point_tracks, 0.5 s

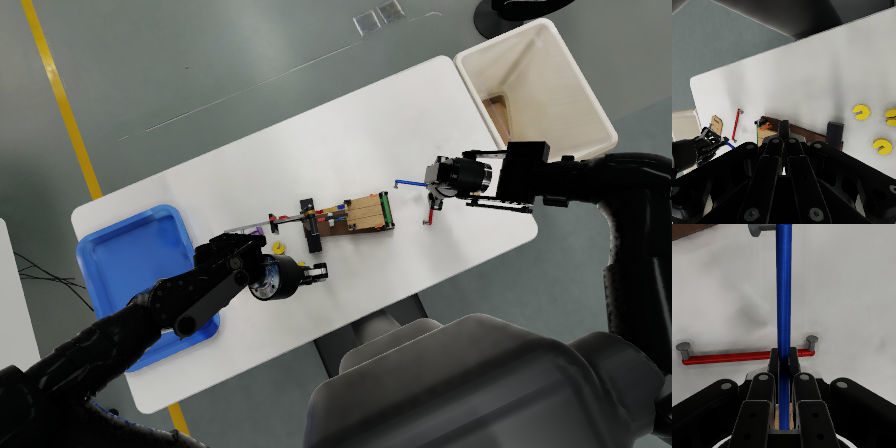R 247 -100 873, 3 -4 100, 13 -99 -4, 9. L -31 106 680, 51 12 85, -84 25 47, 0. Camera 926, 0 -12 -99
0: (444.6, 181.7, 0.753)
1: (430.0, 191.2, 0.874)
2: (431.7, 180.1, 0.872)
10: (282.2, 276.9, 0.578)
11: (316.5, 277.0, 0.685)
12: (324.6, 275.2, 0.676)

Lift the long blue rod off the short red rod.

0: (462.2, 189.6, 0.756)
1: (445.5, 196.4, 0.876)
2: (446.5, 188.8, 0.875)
10: (282.3, 277.0, 0.578)
11: (316.5, 276.9, 0.685)
12: (324.6, 275.2, 0.676)
